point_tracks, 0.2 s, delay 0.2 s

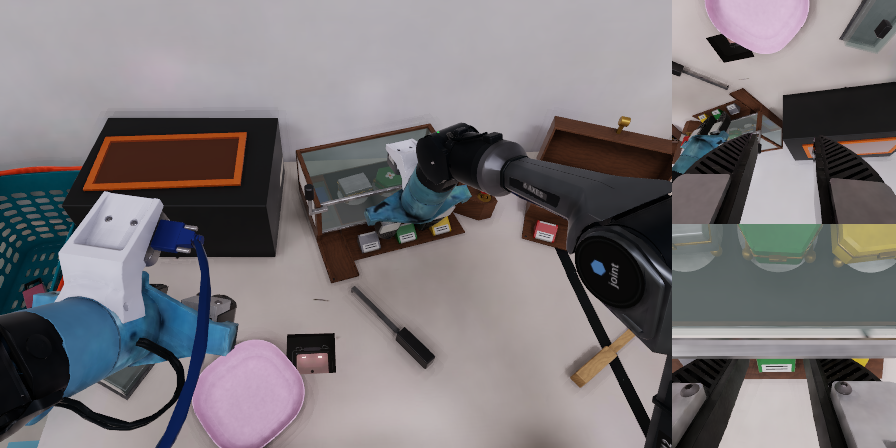R 119 5 746, -9 37 92, 95 -24 19, 47. L -148 77 436, 13 0 99, -98 -16 13, 48. Camera 752, 0 -63 -77
0: (425.0, 196.9, 0.635)
1: (387.4, 231.9, 0.739)
2: (423.5, 222.5, 0.752)
10: (109.8, 330.9, 0.317)
11: (156.0, 295.7, 0.440)
12: (219.5, 307.8, 0.432)

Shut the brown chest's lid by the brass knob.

0: (482.1, 168.7, 0.567)
1: (433.0, 203.0, 0.679)
2: (474.6, 196.3, 0.686)
10: (109.8, 331.1, 0.317)
11: (155.8, 295.9, 0.440)
12: (219.6, 308.1, 0.432)
